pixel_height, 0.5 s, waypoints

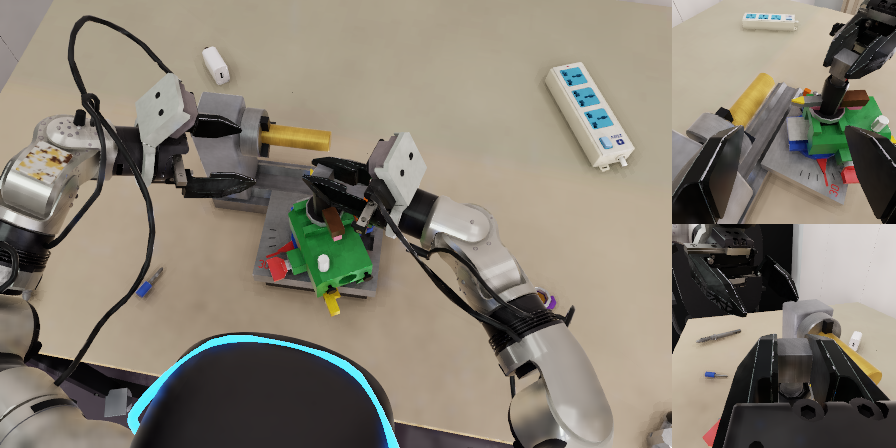R -20 505 324, -90 1 43, 43 1 90, 19. L -107 503 346, 87 43 25, 29 -2 -96, 70. Camera 710, 0 89 46, 100 0 0

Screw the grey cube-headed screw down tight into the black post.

R317173205501525500497 L238155207500500501501
